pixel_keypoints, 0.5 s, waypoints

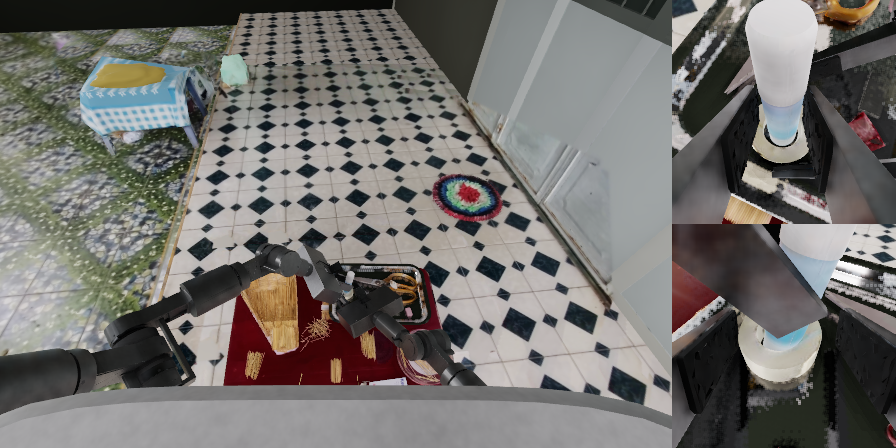R 38 209 1002, -43 -23 87, 87 -37 33, 57. L 32 184 985, 62 35 70, 40 63 -66, 25. Base. Camera 910, 0 -67 -75

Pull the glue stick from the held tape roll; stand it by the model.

R531625499503605502519593496 L486575498514595501509583494
